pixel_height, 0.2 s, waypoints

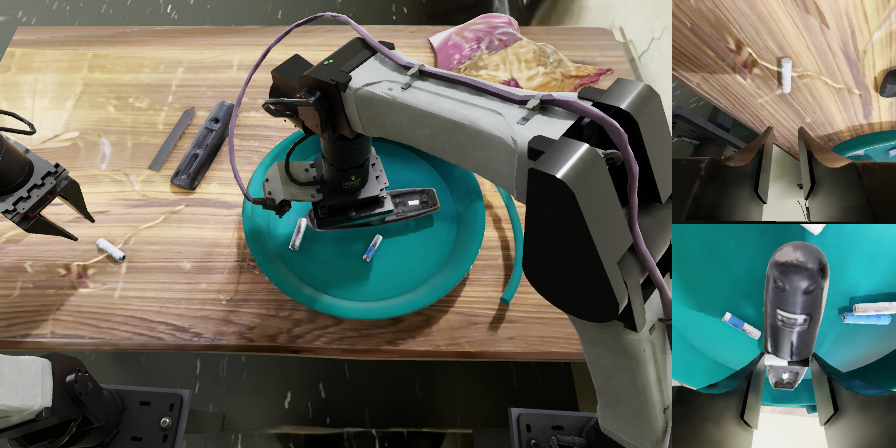R 37 544 293, 0 100 -3, -23 3 97, 47. L -362 497 245, 0 100 0, 55 0 83, 26. Camera 599, -2 90 44, 100 2 0

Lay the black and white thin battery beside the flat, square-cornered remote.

R370211038498500499454 L074223102500500500501
